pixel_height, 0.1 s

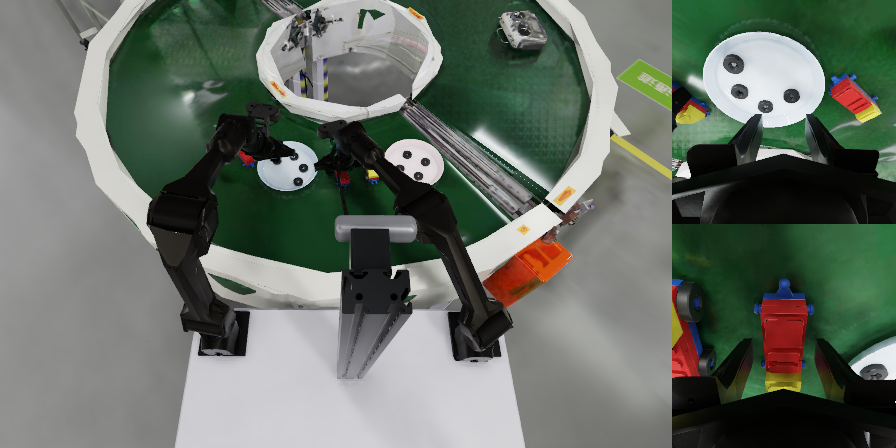R 23 915 661, -9 95 28, -95 1 -31, 54. L -165 823 643, 9 90 43, -98 0 22, 41. Camera 936, 1 88 47, 100 -1 0

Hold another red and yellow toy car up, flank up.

R340169021500500500496 L271155113500500500501
